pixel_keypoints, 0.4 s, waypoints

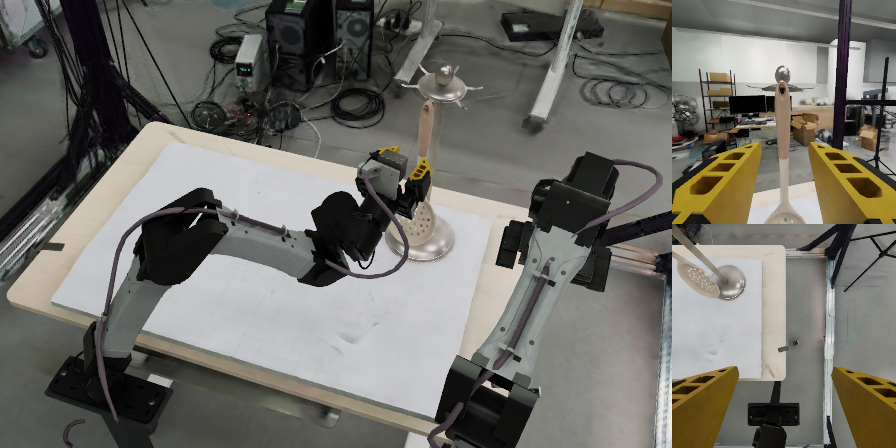R 315 62 1008, 15 29 94, 94 24 -23, 94. L 122 -110 1147, 50 -81 30, 85 39 -35, 46. Camera 1094, 0 -67 -74

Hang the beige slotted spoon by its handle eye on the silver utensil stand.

R724530500 L529495482581418482543396483
